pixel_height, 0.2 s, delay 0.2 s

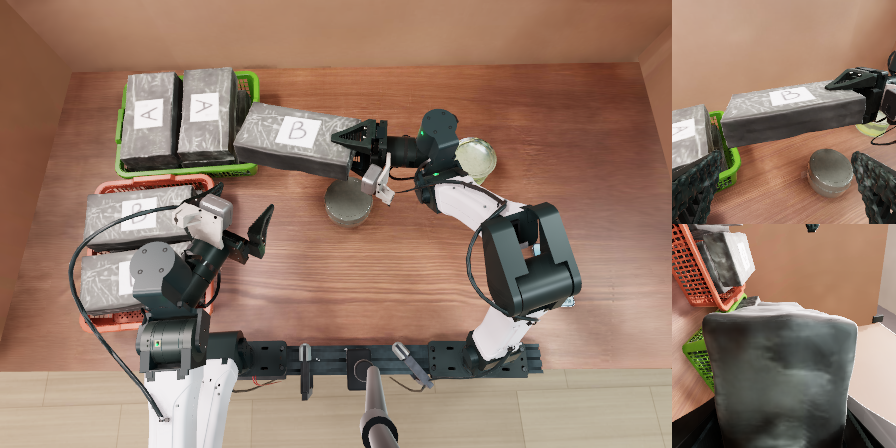R -10 665 364, -100 1 8, 0 -99 17, 48. L -165 602 235, 41 18 89, 91 -1 -42, 88. Camera 913, -2 95 31, 100 2 0

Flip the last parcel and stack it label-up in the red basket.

R334149255519498500457 L243201311
